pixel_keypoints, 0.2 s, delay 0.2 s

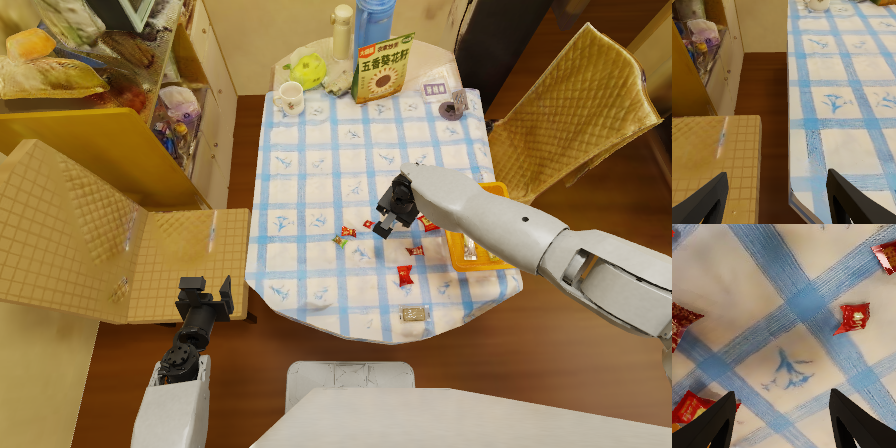R 169 -17 951, -1 39 92, -82 -53 22, 57. L -285 134 782, 0 -63 78, 100 0 0, 61. Base. Head 0 66. Camera 959, 0 -40 -92

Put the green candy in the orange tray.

R545470505552511503527487506 L364650500399585500362585500 B500500500
